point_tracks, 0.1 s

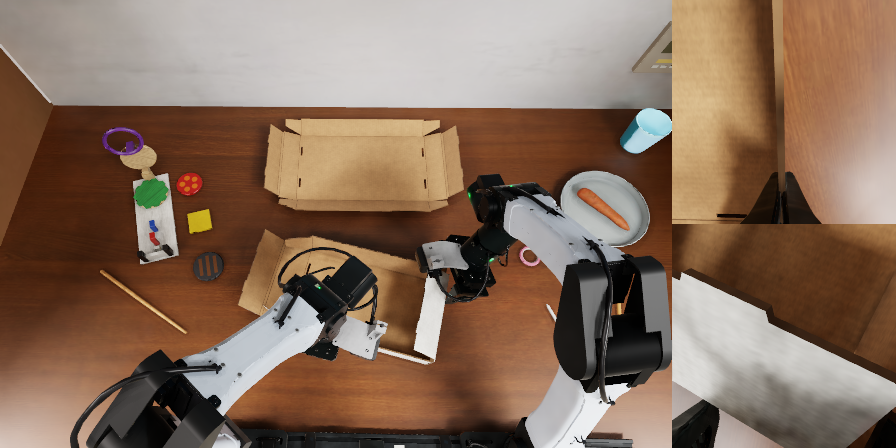R 212 116 842, -37 60 71, -16 -79 59, 70. L -19 202 804, 2 38 93, -26 90 -36, 3. Camera 868, -1 -42 -91
0: (482.9, 248.9, 0.757)
1: (452.8, 304.7, 0.816)
2: (438.5, 263.9, 0.869)
10: (322.4, 322.5, 0.693)
11: (323.9, 339.5, 0.800)
12: (327.3, 327.2, 0.808)

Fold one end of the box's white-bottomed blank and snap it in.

0: (480.2, 243.6, 0.757)
1: (451.3, 302.0, 0.809)
2: (438.8, 263.4, 0.868)
10: (322.4, 322.4, 0.693)
11: (324.1, 338.6, 0.801)
12: (327.0, 327.9, 0.808)
